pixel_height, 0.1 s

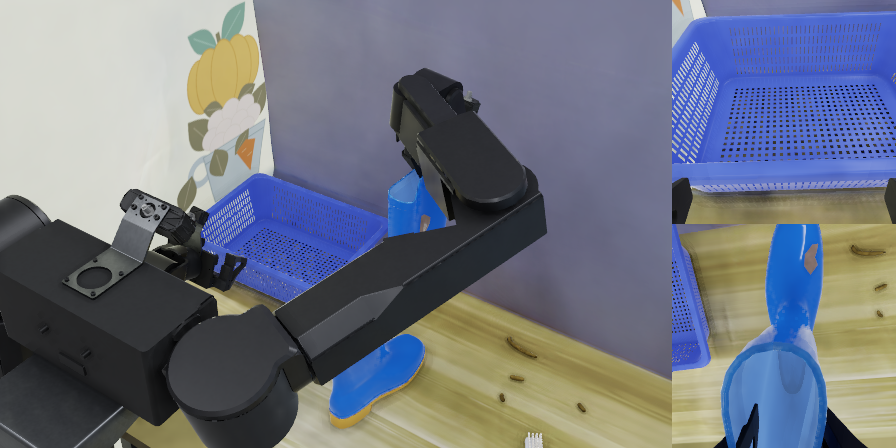R 154 757 1136, 6 99 16, 75 6 -66, 30. L -215 1001 1257, 52 37 77, 83 2 -56, 99. Camera 1128, 0 60 80, 100 0 0

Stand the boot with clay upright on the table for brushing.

R451206361499496500470 L221253127
